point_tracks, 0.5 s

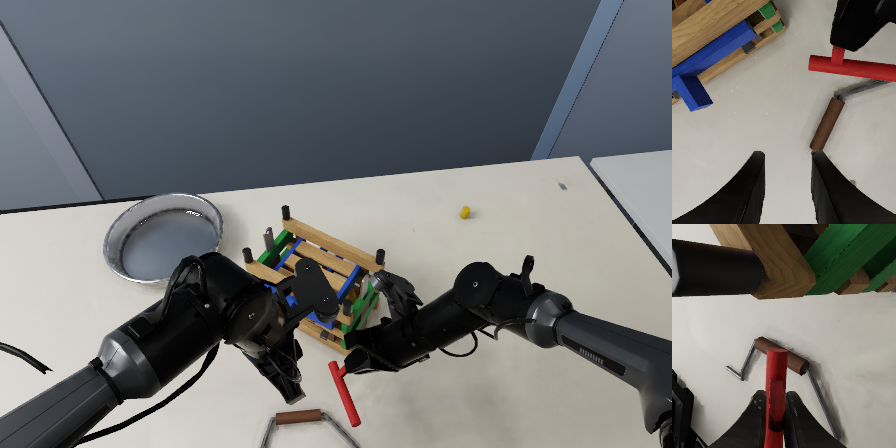R 27 207 648, -69 52 50, 70 31 64, 8. L -69 166 586, 18 46 87, 47 74 -49, 27. Camera 746, 0 -65 -76
0: (418.0, 332.6, 0.587)
1: (347.8, 363.5, 0.639)
2: (360.4, 365.4, 0.657)
10: (254.0, 324.9, 0.482)
11: (291.8, 364.1, 0.575)
12: (277.6, 333.6, 0.597)

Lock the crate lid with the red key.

0: (418.5, 328.2, 0.589)
1: (346.6, 357.4, 0.638)
2: (355.4, 361.1, 0.650)
10: (264.5, 367.8, 0.451)
11: (285.1, 399.8, 0.549)
12: (284.7, 360.8, 0.569)
